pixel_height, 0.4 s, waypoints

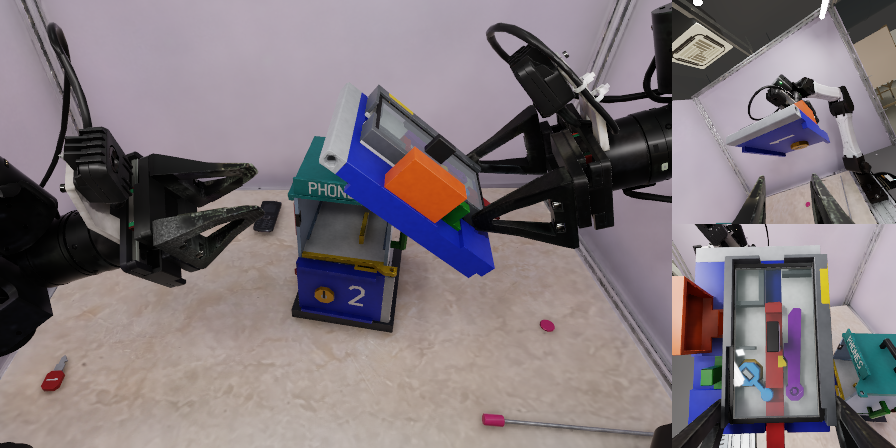R 133 227 319, -91 40 12, 13 0 99, 83. L -74 205 280, 94 -33 5, 20 43 -88, 34. Camera 664, 0 65 76, 100 0 0

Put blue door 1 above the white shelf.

R424163463522472536459 L243193459500500500499
